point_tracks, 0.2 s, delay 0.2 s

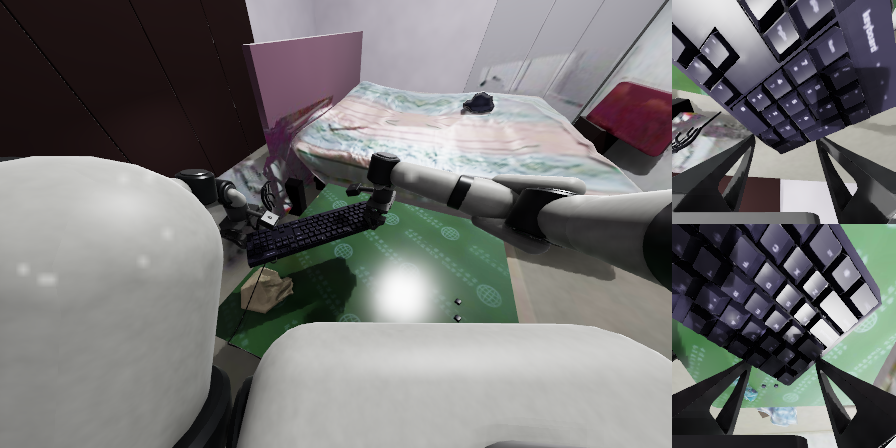R 135 -16 662, -2 69 73, 43 -65 63, 78. L -266 39 614, -2 71 70, -22 68 -69, 74. Base. Camera 695, -1 -71 -71
0: (383.5, 189.5, 0.575)
1: (372.0, 228.9, 0.631)
2: (381.0, 210.0, 0.693)
10: (236.2, 206.4, 0.530)
11: (240.7, 248.4, 0.581)
12: (256.8, 226.0, 0.647)
base: (0.000, 0.000, 0.000)

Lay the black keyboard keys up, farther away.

0: (380.5, 190.0, 0.572)
1: (369.0, 229.5, 0.627)
2: (377.5, 211.2, 0.688)
10: (236.3, 206.4, 0.530)
11: (241.2, 247.8, 0.583)
12: (256.5, 226.5, 0.645)
base: (0.002, 0.009, -0.041)
